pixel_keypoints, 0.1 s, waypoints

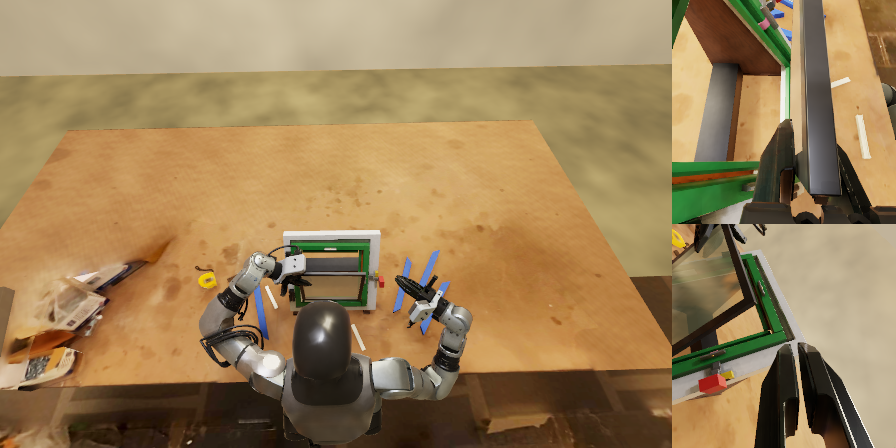R 170 147 797, -79 -52 33, 35 -81 -47, 4. L -81 171 880, 75 38 54, 0 81 -58, 8. Camera 1034, 0 -55 -84

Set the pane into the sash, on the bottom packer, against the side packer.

R603624500562585497564578502 L437567498472589500473581494
